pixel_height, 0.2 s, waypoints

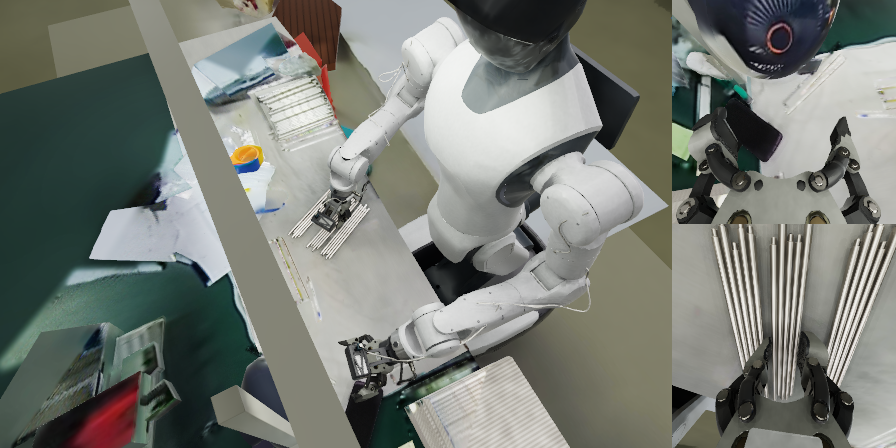R -9 1117 677, -17 96 -23, -82 -1 57, 35. L 26 1000 191, -77 59 -24, -28 3 96, 121. Camera 1130, 0 86 52, 100 0 0

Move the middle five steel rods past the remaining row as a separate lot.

R333223015500500500489
